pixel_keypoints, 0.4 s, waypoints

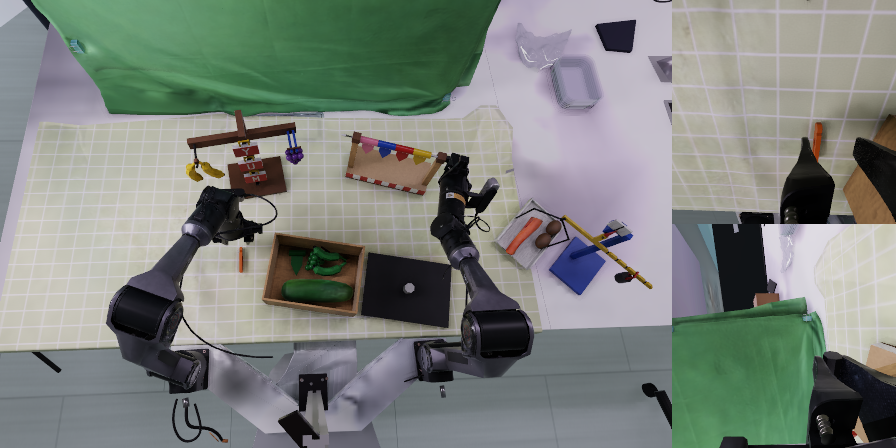R 288 -152 969, 21 -76 61, -13 60 79, 17. L -248 38 1001, -6 38 92, 100 -2 8, 46. Camera 1045, 6 -30 -95

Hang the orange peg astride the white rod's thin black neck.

R616460500619401503616413497 L392495502416522501387524501
